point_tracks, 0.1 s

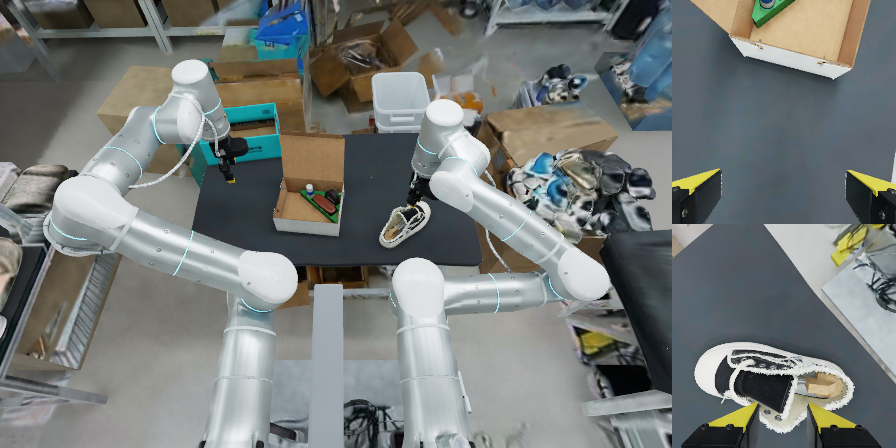R 284 -79 1277, 1 52 85, -65 65 -39, 32. L -387 -193 1306, 2 53 85, 12 84 -53, 85. Camera 1266, -2 -53 -85
0: (420.9, 181.4, 1.175)
1: (418.4, 197.7, 1.287)
2: (410.2, 206.7, 1.267)
10: (222.2, 148.8, 1.204)
11: (231.1, 182.9, 1.279)
12: (232.1, 161.3, 1.334)

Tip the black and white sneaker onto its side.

0: (424.2, 181.4, 1.169)
1: (421.4, 197.8, 1.282)
2: (413.3, 206.5, 1.262)
10: (222.1, 148.8, 1.204)
11: (231.1, 182.9, 1.278)
12: (232.1, 161.2, 1.334)
